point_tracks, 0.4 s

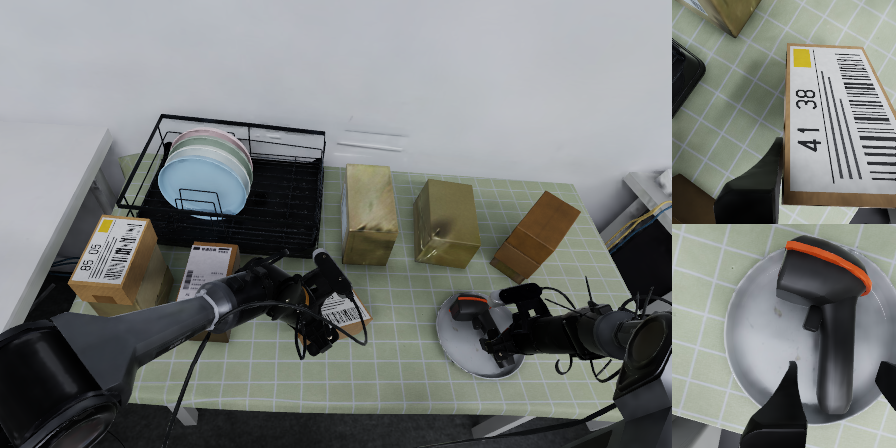R 318 220 770, -21 33 92, 95 -17 27, 70. L -38 168 707, 22 41 89, 53 71 -46, 82. Camera 765, 11 -61 -79
0: (544.5, 334.2, 0.659)
1: (481.8, 344.5, 0.758)
2: (520.9, 333.1, 0.782)
10: (293.5, 303.3, 0.600)
11: (329.8, 343.7, 0.683)
12: (300.3, 296.2, 0.730)

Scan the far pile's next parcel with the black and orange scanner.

0: (532.1, 334.5, 0.688)
1: (473.4, 343.5, 0.788)
2: (511.6, 332.8, 0.811)
10: (293.4, 303.2, 0.600)
11: (323.7, 333.8, 0.693)
12: (305.8, 305.1, 0.721)
